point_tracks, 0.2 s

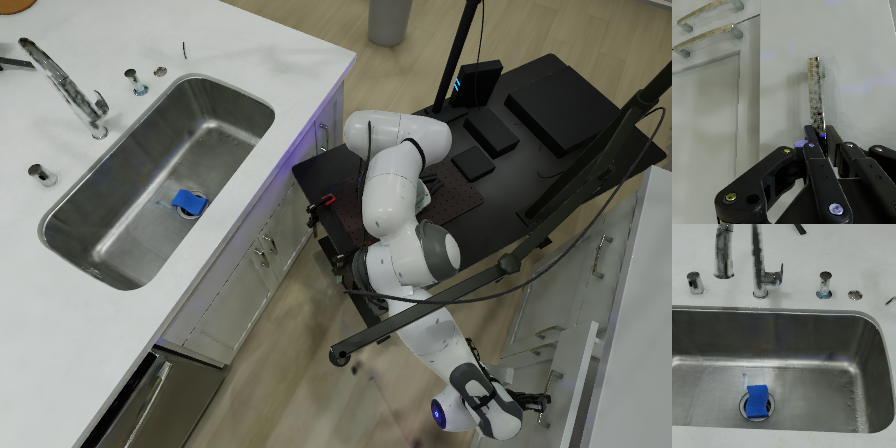R 567 476 1054, 93 5 35, 35 -21 -91, 14. Camera 1230, 0 -43 -90
0: (509.5, 403.6, 1.012)
1: (538.4, 397.3, 1.070)
2: (549.1, 399.9, 1.038)

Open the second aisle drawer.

0: (465.7, 379.6, 1.036)
1: (497.3, 374.8, 1.090)
2: (502.8, 375.9, 1.072)
